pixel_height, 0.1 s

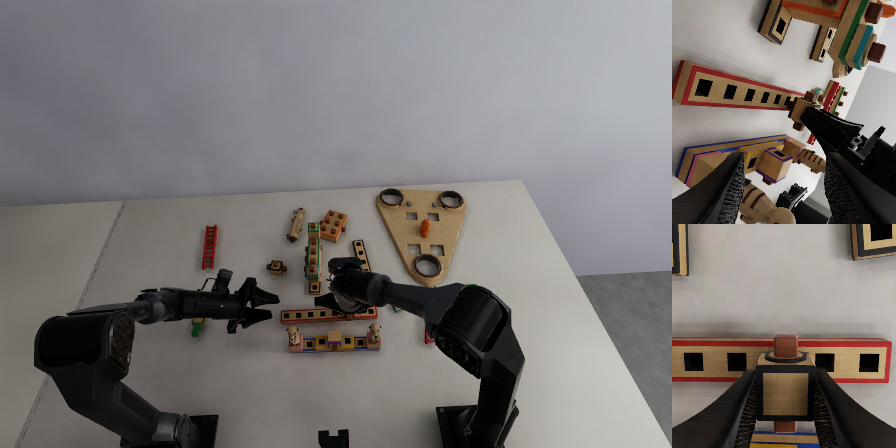R 10 823 378, -2 97 23, 100 2 4, 31. L -179 772 357, 82 53 22, 43 -83 36, 46. Camera 887, -2 79 62, 100 3 0

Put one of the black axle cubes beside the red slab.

R348306065500500500469 L271309113497500498499
